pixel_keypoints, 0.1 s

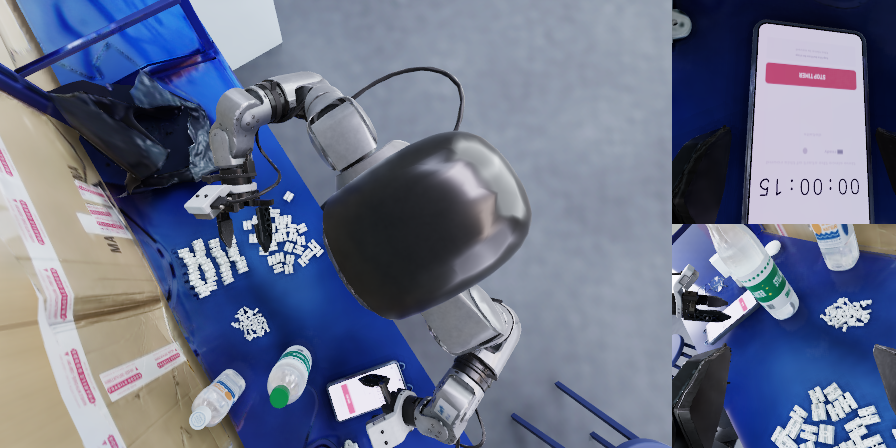R -155 35 554, 8 97 23, -86 -4 50, 80. L 69 361 658, -64 22 74, -34 -94 -2, 80. Camera 732, 0 -15 -99

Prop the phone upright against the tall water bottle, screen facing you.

R401426500433533500391527500 L580776511525723510542789511
